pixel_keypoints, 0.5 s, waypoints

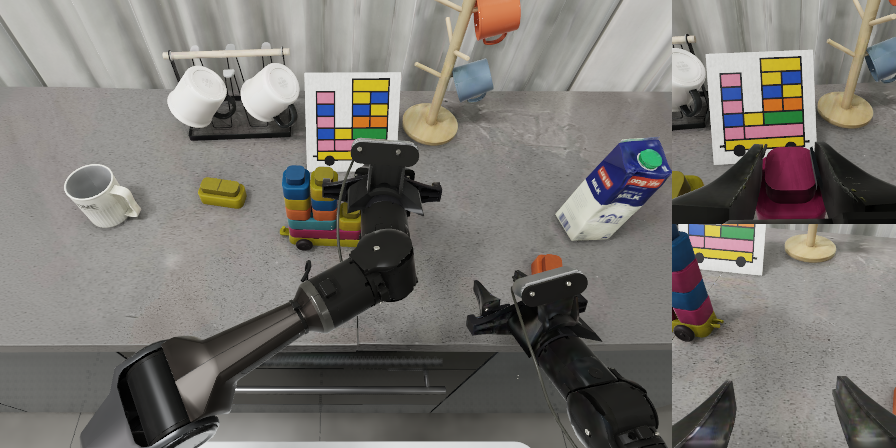R 242 88 618, -18 -49 85, 98 -17 10, 63. L 68 -86 634, 3 -61 79, 100 3 -2, 26. Camera 697, 1 -55 -84

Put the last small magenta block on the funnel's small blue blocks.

R715679498636599499693582500 L550492516553422514540420513
